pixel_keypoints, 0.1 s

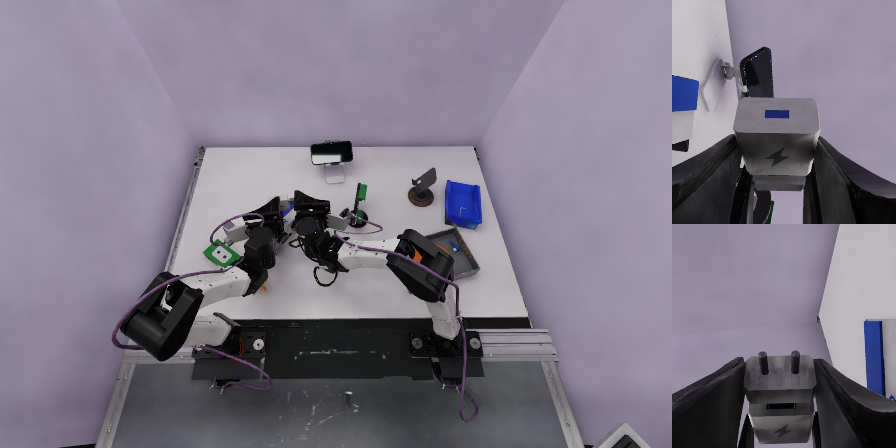R -107 -71 946, -9 -77 63, 1 63 78, 44. L -178 -52 934, -15 -78 61, -4 -61 -79, 48. Camera 951, 0 -52 -85

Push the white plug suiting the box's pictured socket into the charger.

R464511499462461517464468481 L442523500439469519441478482
